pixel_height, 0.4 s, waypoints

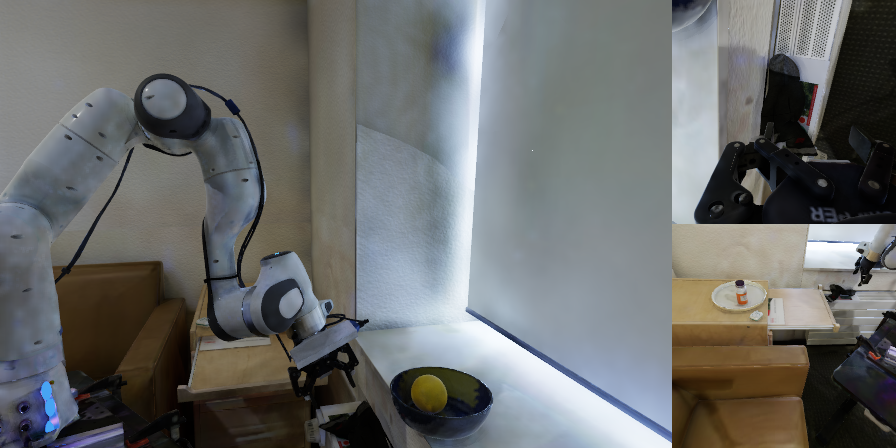R 5 494 847, 36 93 7, -88 36 -32, 89. Camera 644, 0 13 99, 100 -2 0

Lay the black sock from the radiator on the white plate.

R366443028501496495500
